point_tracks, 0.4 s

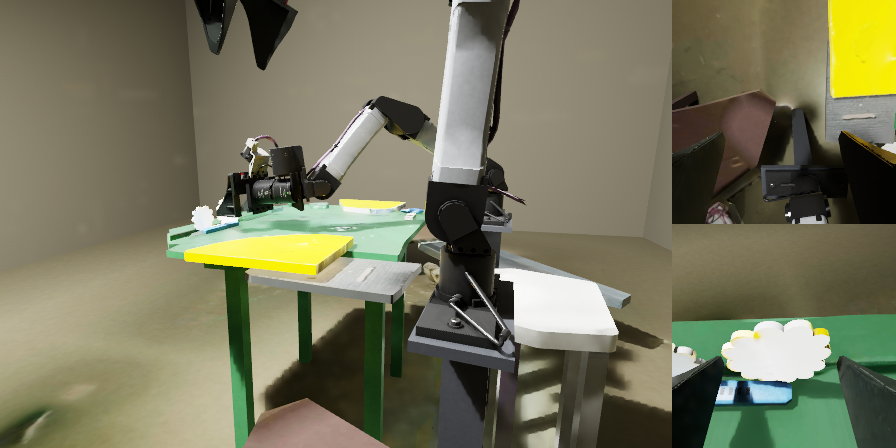R -257 -40 981, -89 1 46, 45 -17 88, 86. L -121 -216 484, -45 82 35, 41 -16 90, 87. Camera 199, 0 -98 -20
0: (272.1, 206.8, 0.926)
1: (217.7, 210.9, 0.934)
2: (246.8, 205.3, 1.027)
10: (276.5, -55.3, 0.442)
11: (263.2, 58.5, 0.532)
12: (207.5, 37.7, 0.436)

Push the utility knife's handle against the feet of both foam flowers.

0: (275.5, 197.5, 0.882)
1: (220.2, 205.4, 0.895)
2: (248.3, 202.0, 0.981)
10: (276.6, -55.4, 0.442)
11: (263.2, 58.4, 0.532)
12: (207.6, 37.6, 0.436)
